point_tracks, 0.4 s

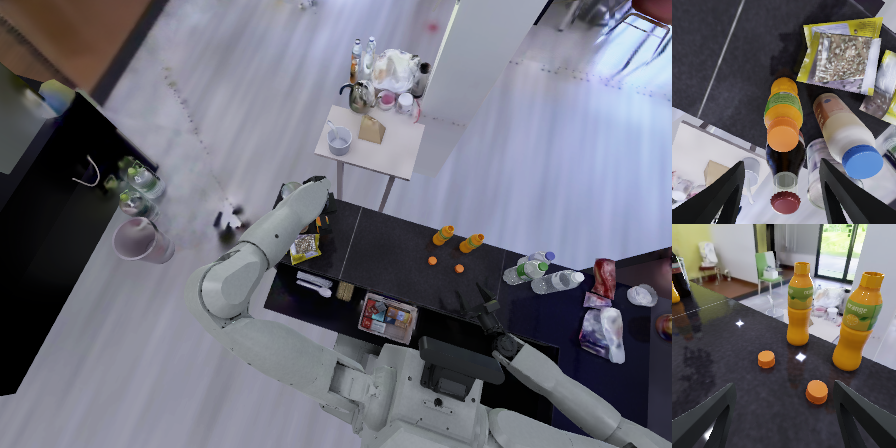R 475 235 1210, -38 -81 45, 92 -37 11, 72. L -52 -38 1198, 1 31 95, -98 21 -6, 55. Camera 1340, 0 -31 -95
0: (488.4, 321.3, 1.157)
1: (457.6, 294.8, 1.205)
2: (480.2, 284.7, 1.216)
10: (319.4, 200.7, 1.084)
11: (310.8, 215.5, 1.196)
12: (331.5, 211.2, 1.200)

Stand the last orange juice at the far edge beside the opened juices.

0: (488.4, 321.3, 1.157)
1: (457.5, 294.8, 1.205)
2: (480.3, 284.7, 1.216)
10: (319.4, 203.0, 1.099)
11: (310.8, 217.3, 1.211)
12: (331.5, 213.0, 1.216)
